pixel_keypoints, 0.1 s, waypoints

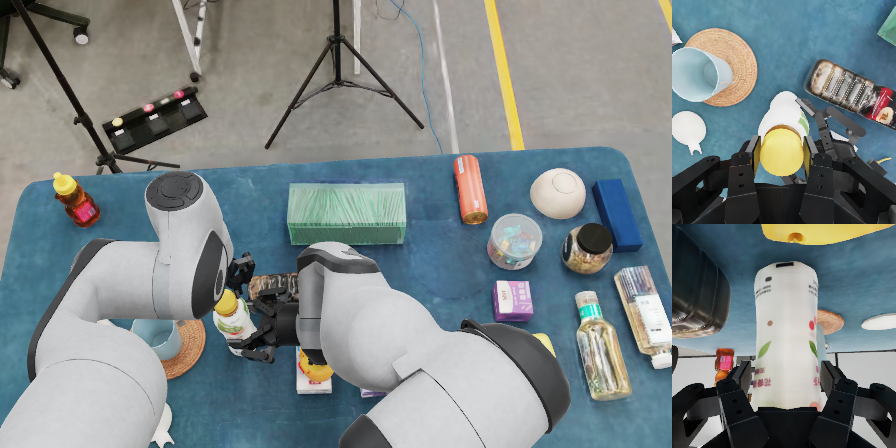R -177 186 1133, -85 9 52, -20 86 -47, 61. L -190 122 1027, 2 50 87, 88 -42 23, 38. Camera 1178, -2 -49 -87

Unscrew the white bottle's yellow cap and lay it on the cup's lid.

R455649499407633491401666508 L370562477391604476380612485
